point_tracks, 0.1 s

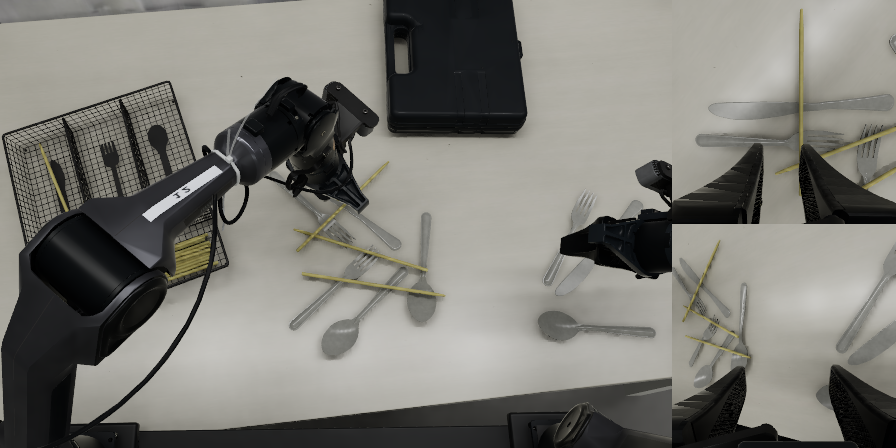R 313 32 750, -51 9 85, 85 22 49, 59. L -16 -60 833, 10 23 97, 70 67 -23, 25. Camera 849, 2 -37 -93
0: (686.4, 244.2, 0.647)
1: (567.6, 243.5, 0.730)
2: (608.8, 256.2, 0.769)
10: (312.4, 150.1, 0.717)
11: (335.8, 191.3, 0.828)
12: (312.8, 169.7, 0.838)

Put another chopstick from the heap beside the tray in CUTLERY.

0: (686.2, 244.1, 0.647)
1: (567.4, 243.2, 0.730)
2: (608.7, 256.0, 0.769)
10: (329.5, 145.3, 0.715)
11: (352.5, 186.8, 0.825)
12: (328.3, 165.7, 0.836)
